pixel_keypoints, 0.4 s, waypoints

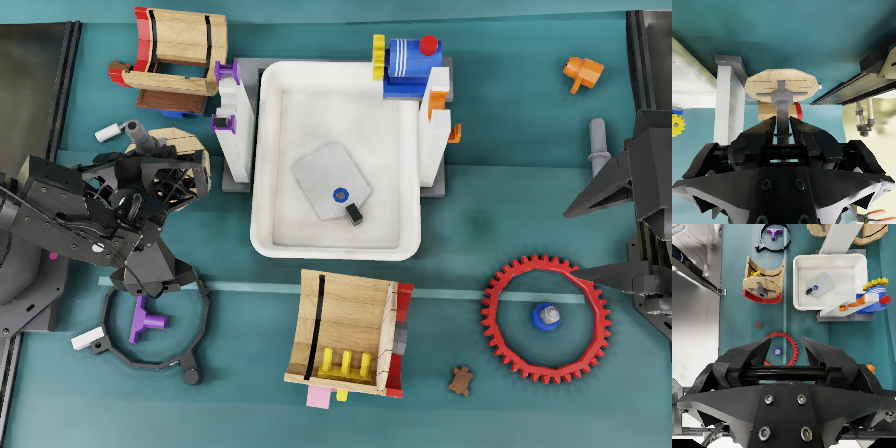R 231 16 551, -56 24 79, 3 -95 31, 52. L -229 -87 740, -10 -48 87, -99 12 -5, 22. Camera 785, -1 -30 -95

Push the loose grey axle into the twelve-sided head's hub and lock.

R872475500749586499742468501 L255397302278347340304339336
